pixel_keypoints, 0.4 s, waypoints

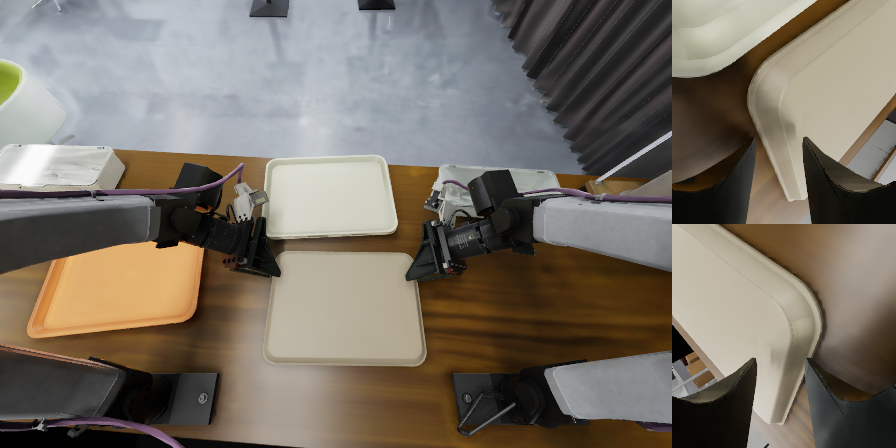R 161 101 541, -72 32 62, 69 20 69, 36. L -133 93 545, 71 33 63, 70 -16 -70, 35. Camera 552, 0 -46 -89

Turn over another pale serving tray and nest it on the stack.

R634551485565573484581575493 L382545480449567478433570487
